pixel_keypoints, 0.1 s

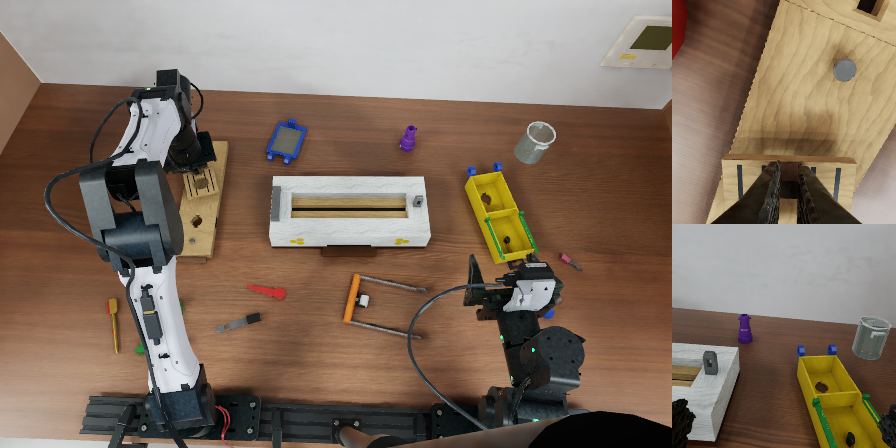R 271 62 705, -3 -86 52, 100 -5 -2, 89. L -301 -118 932, -7 32 94, 94 -28 17, 7. Camera 836, 2 -45 -89

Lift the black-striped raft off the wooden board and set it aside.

R683665500 L345366482365404485355408487
